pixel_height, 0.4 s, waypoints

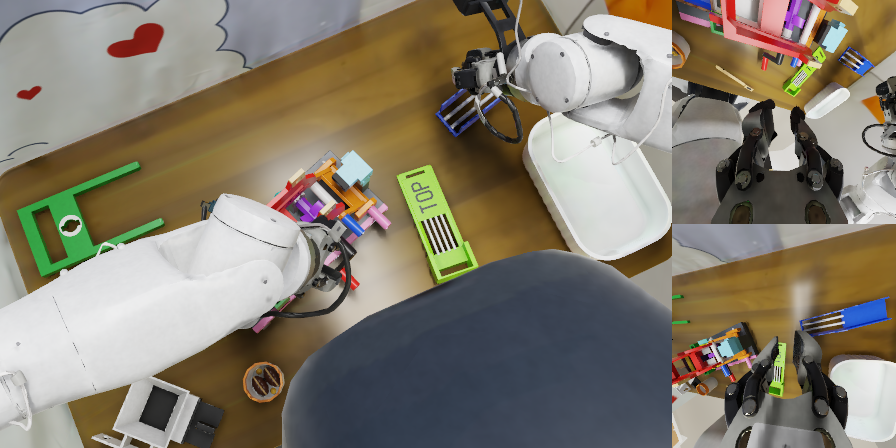R 179 830 401, -36 84 40, 91 22 36, 20. L -10 774 131, 29 94 19, 40 -30 87, 20. Camera 1030, 0 98 21, 100 0 0

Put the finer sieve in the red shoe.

R463070202501500501501 L371255235485475490495
